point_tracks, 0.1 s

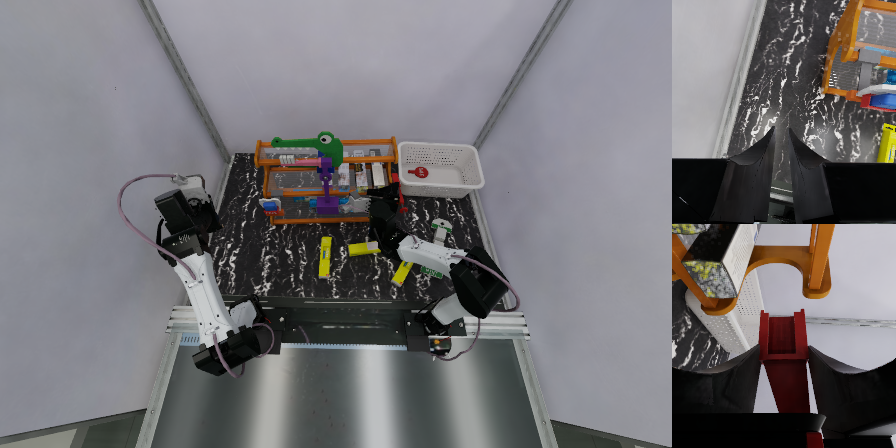R 195 -115 887, 19 -81 56, -1 -57 -82, 49. L -368 -23 794, -16 -42 89, 98 -18 9, 14. Camera 975, -1 -49 -87
0: (391.6, 218.1, 0.820)
1: (392.5, 196.5, 0.916)
2: (396.0, 182.5, 0.859)
10: (201.9, 234.8, 0.687)
11: (219.5, 215.4, 0.796)
12: (207.8, 217.5, 0.793)

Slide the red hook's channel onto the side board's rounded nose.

0: (392.6, 211.1, 0.804)
1: (396.5, 183.0, 0.872)
2: (398.0, 177.9, 0.849)
10: (201.8, 234.9, 0.687)
11: (219.5, 215.5, 0.796)
12: (208.0, 217.5, 0.793)
